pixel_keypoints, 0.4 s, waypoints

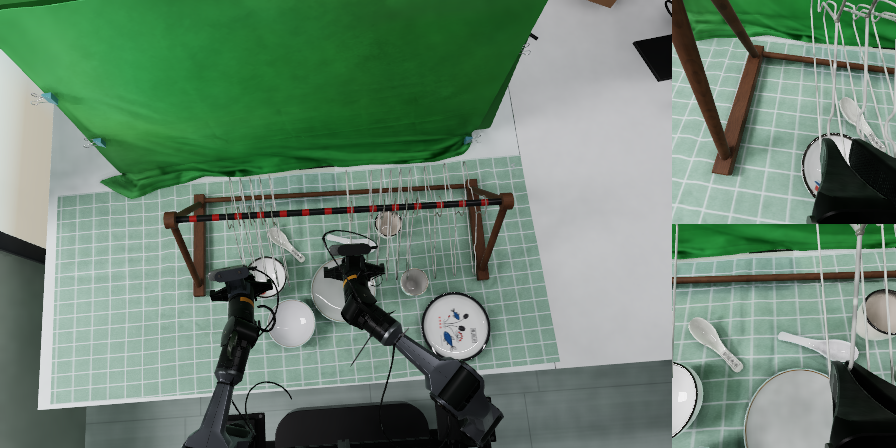R 40 79 1374, -4 -43 90, 100 -6 2, 2. L -230 118 1346, -13 -50 86, 98 -19 4, 15. Camera 1524, 0 -24 -97

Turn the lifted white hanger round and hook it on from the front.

R519585504513548504518547504 L406613507413567506402570506
